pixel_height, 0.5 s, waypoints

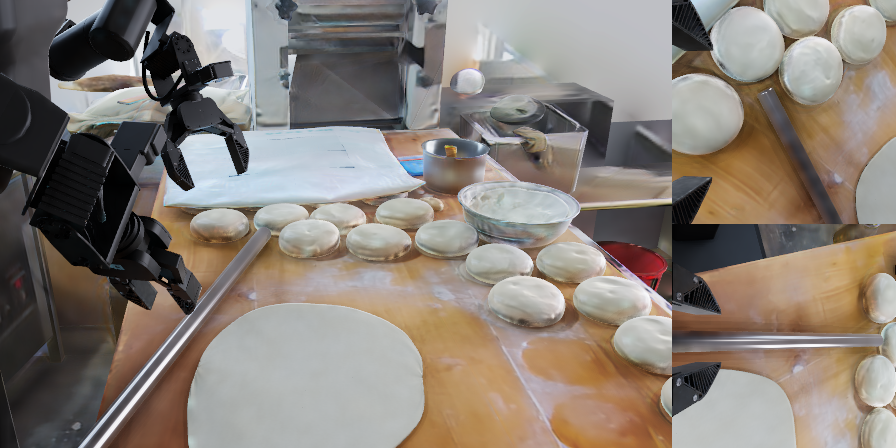R -201 414 717, 13 82 56, 97 0 -22, 47. L -198 406 1076, 34 88 -32, -68 0 -73, 108. Camera 487, 0 40 92, 100 0 0

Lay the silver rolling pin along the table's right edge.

R178330027500500500495 L221191081
